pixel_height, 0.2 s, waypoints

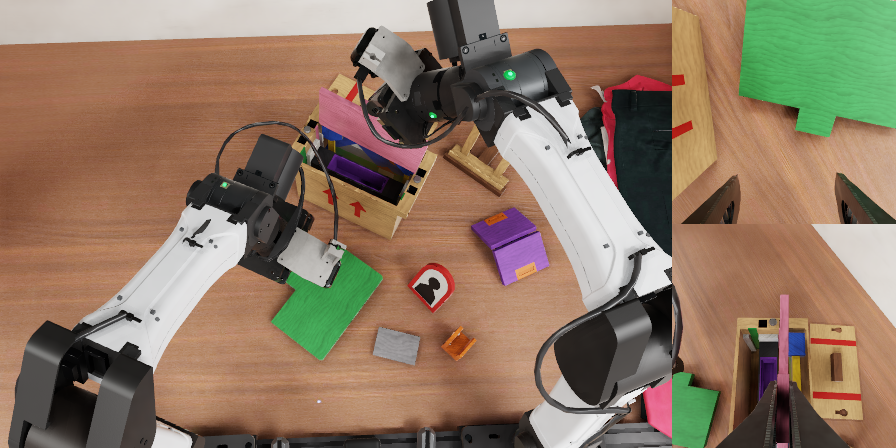R 49 629 403, -57 74 36, 48 -5 87, 7. L -67 789 260, 21 97 12, -41 20 -89, 55. Camera 896, 0 93 36, 100 0 0

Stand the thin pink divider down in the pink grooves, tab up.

R374106267500500500493 L293256086498518518501
